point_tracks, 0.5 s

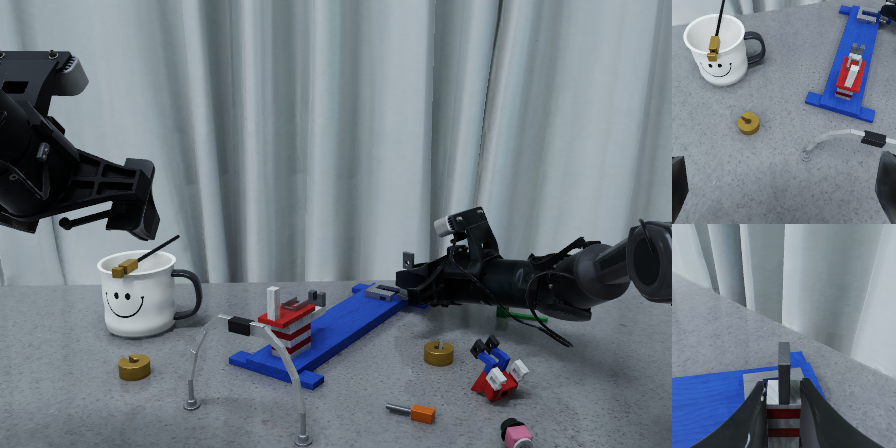R 98 69 951, -72 0 70, 68 -20 70, 16. L -202 -4 580, 17 39 91, 98 5 -20, 100. Camera 369, 0 -96 -27
0: (486.8, 280.9, 0.867)
1: (400.8, 279.0, 0.939)
2: (417.2, 272.2, 0.964)
10: (0.6, 147.7, 0.472)
11: (156.4, 223.2, 0.568)
12: (22.9, 215.6, 0.593)

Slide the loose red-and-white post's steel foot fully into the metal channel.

0: (486.2, 282.4, 0.871)
1: (404.2, 278.8, 0.947)
2: (413.3, 275.1, 0.961)
10: (0.7, 147.8, 0.472)
11: (156.4, 223.3, 0.568)
12: (23.0, 215.7, 0.593)
